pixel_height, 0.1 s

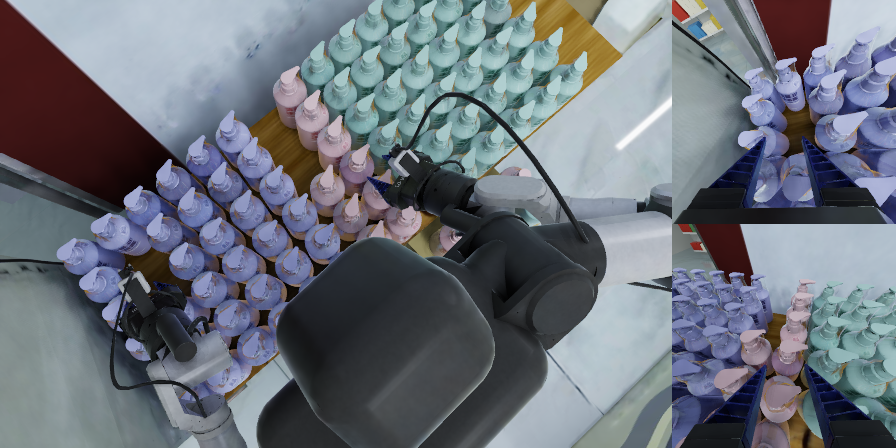R 90 981 290, -69 56 47, 57 1 82, 55. L -394 985 30, -58 66 48, 78 27 57, 55. Camera 1230, 0 99 17, 100 0 0

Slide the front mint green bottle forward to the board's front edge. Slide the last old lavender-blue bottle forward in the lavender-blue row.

R394162247498501496501 L132279243500500497501
